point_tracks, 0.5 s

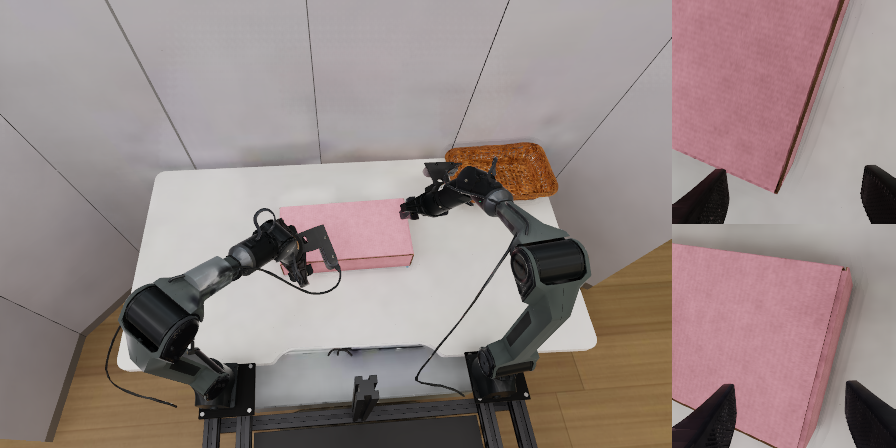R 197 -30 1032, -40 25 88, 89 -11 44, 60. L -92 78 990, 10 22 97, 39 89 -24, 73. Camera 1051, -2 -48 -88
0: (444.7, 197.9, 0.926)
1: (401.3, 213.9, 1.015)
2: (426.9, 210.7, 1.049)
10: (287.2, 248.6, 0.873)
11: (305.2, 274.1, 0.979)
12: (291.0, 239.3, 1.001)

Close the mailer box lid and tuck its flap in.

0: (447.2, 195.1, 0.926)
1: (403.8, 208.7, 1.018)
2: (429.9, 205.6, 1.051)
10: (280.3, 250.3, 0.872)
11: (299.9, 273.6, 0.980)
12: (284.1, 239.0, 0.999)
